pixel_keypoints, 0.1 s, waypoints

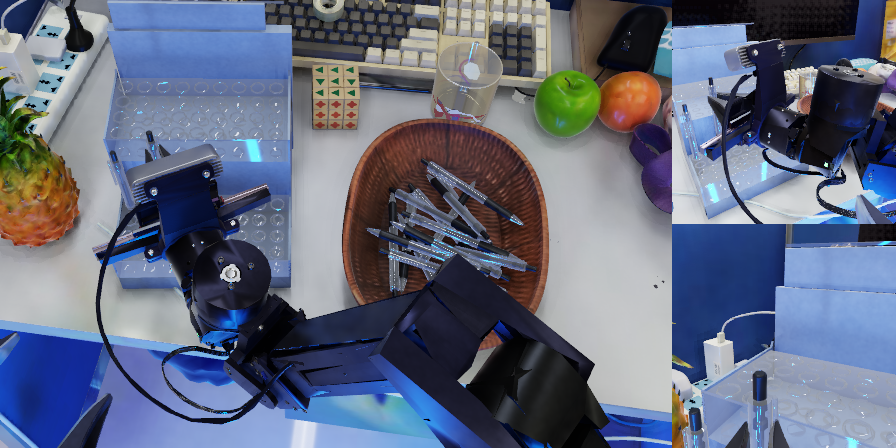R -174 -62 722, -44 -82 36, 90 -36 27, 9. L -216 115 560, 52 -69 50, 85 46 -25, 88. Camera 724, 4 -55 -83

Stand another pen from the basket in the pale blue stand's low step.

R369560503314413504333402501 L115897500
